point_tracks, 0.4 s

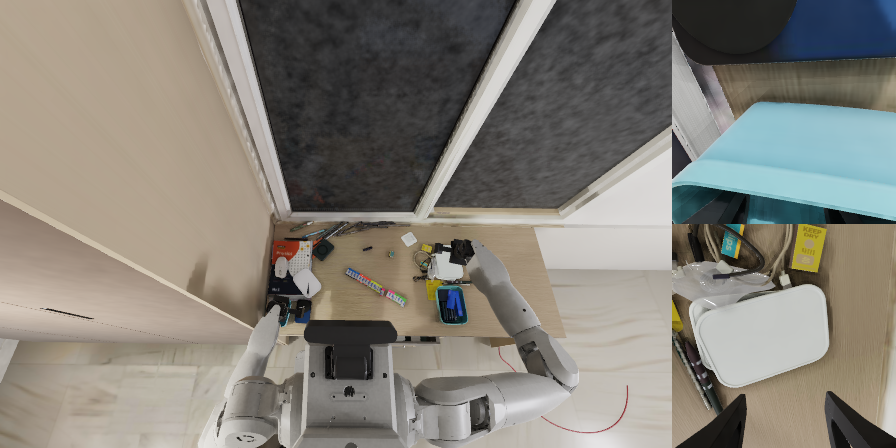R 518 133 1346, 6 19 98, 19 -97 17, 48. L -246 373 1368, -10 22 97, -19 95 -23, 43. Camera 1425, 0 -44 -90
0: (463.4, 251.5, 1.228)
1: (452.9, 261.9, 1.340)
2: (454.9, 246.7, 1.352)
10: (278.7, 308.8, 1.252)
11: (279.3, 314.6, 1.361)
12: (282.5, 300.2, 1.376)

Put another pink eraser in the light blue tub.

0: (463.4, 251.5, 1.228)
1: (453.0, 261.9, 1.340)
2: (454.9, 246.7, 1.352)
10: (278.3, 307.7, 1.207)
11: (279.3, 312.6, 1.319)
12: (282.6, 298.0, 1.331)
